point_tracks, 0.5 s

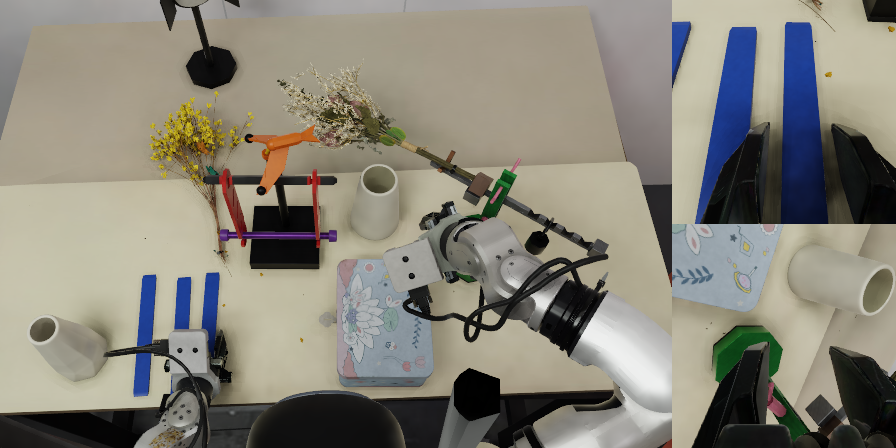R 121 20 755, -18 -2 98, -36 -93 -8, 33. L -194 168 878, -2 -53 84, 100 -3 1, 34. Camera 864, -1 -46 -89
0: (466.5, 244.4, 0.637)
1: (436.8, 258.4, 0.757)
2: (422.4, 220.2, 0.753)
10: (192.6, 398.5, 0.776)
11: (225.1, 335.1, 0.878)
12: (189.3, 336.4, 0.877)

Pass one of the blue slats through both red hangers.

0: (466.5, 244.3, 0.637)
1: (436.8, 258.5, 0.757)
2: (422.4, 220.1, 0.753)
10: (193.0, 397.9, 0.777)
11: (214.0, 334.6, 0.878)
12: (200.8, 335.1, 0.878)
